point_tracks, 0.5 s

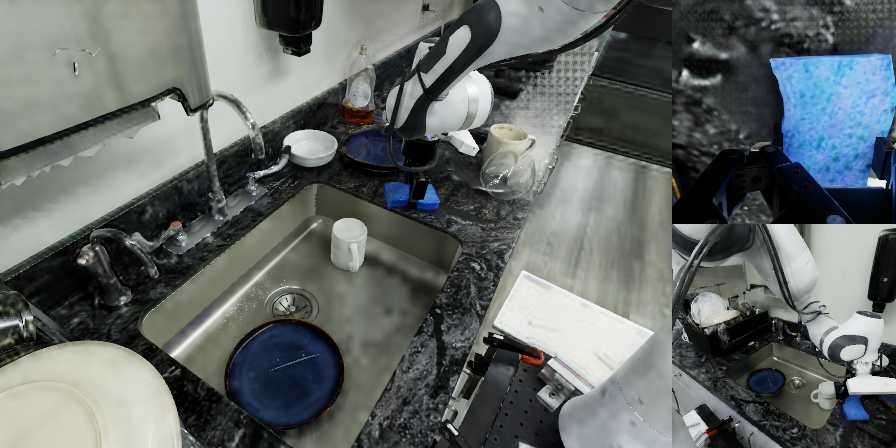R 172 -63 919, -5 76 65, 1 65 -76, 60. Camera 693, 5 -76 -65
0: (419.9, 151.8, 0.841)
1: (407.6, 187.0, 0.950)
2: (413.0, 207.7, 0.889)

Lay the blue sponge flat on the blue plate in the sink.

0: (420.8, 152.1, 0.837)
1: (409.7, 192.4, 0.931)
2: (412.5, 202.8, 0.901)
